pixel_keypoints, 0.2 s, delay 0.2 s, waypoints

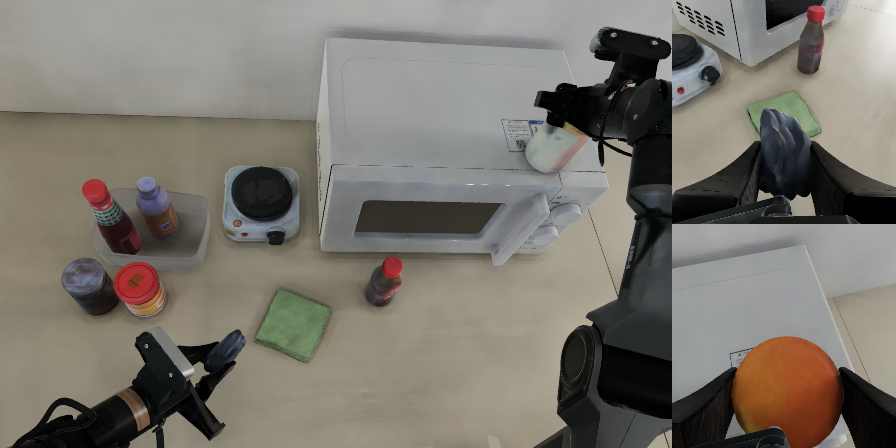R 340 -156 721, 6 -21 98, 97 23 -1, 68. L -164 190 727, 57 -25 78, 69 67 -29, 28. Camera 881, 10 -48 -87

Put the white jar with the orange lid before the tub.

R793322466734309468768322469 L311767500389710505379693494
